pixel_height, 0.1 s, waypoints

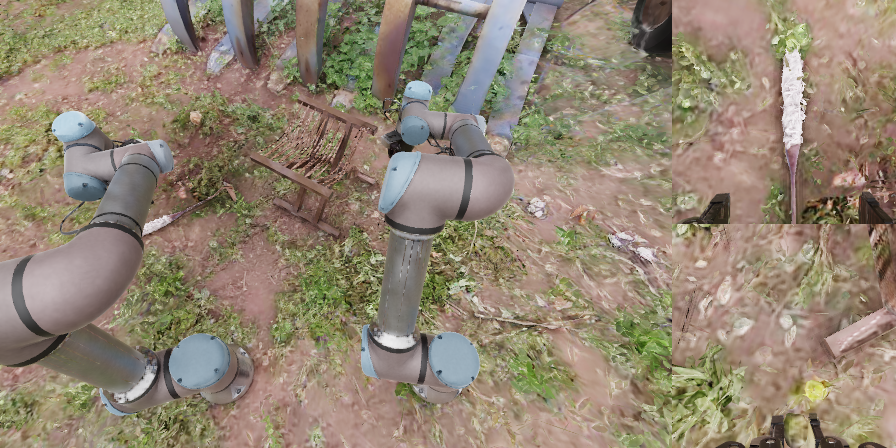R 191 995 805, -9 99 -13, -50 7 86, 19. L -590 860 626, 2 99 13, -50 -11 86, 88. Camera 1075, -2 86 51, 100 2 0

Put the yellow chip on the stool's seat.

R404155153502488501481 L146192215500500500499
